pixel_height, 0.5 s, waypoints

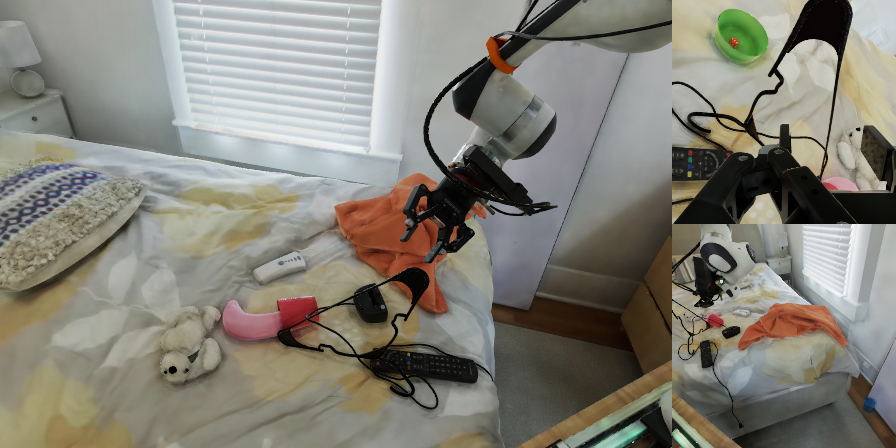R 158 461 585, -59 49 -64, -76 -60 24, 56. Camera 710, 2 58 82, 100 -3 0

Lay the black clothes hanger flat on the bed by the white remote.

R395268218482506518494
